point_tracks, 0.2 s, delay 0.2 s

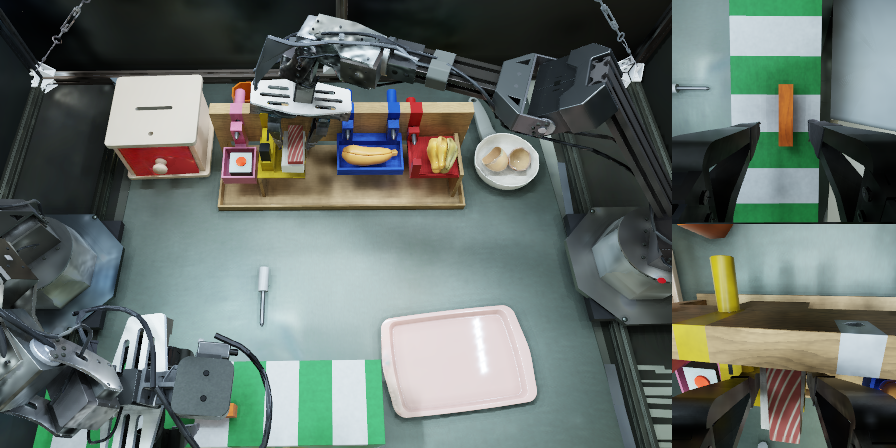R -69 -135 817, -18 44 88, 98 7 17, 38. L -160 202 544, 34 42 84, 2 89 -45, 38. Camera 770, 1 -44 -90
0: (303.3, 95.4, 0.711)
1: (277.2, 142.0, 0.812)
2: (311.8, 145.3, 0.822)
10: (114.9, 390.6, 0.443)
11: (189.2, 432.8, 0.531)
12: (195.2, 378.1, 0.557)

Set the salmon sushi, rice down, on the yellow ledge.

0: (303.6, 92.9, 0.706)
1: (278.2, 139.8, 0.807)
2: (309.2, 142.9, 0.817)
10: (114.8, 390.8, 0.442)
11: (189.2, 432.9, 0.531)
12: (195.2, 378.1, 0.557)
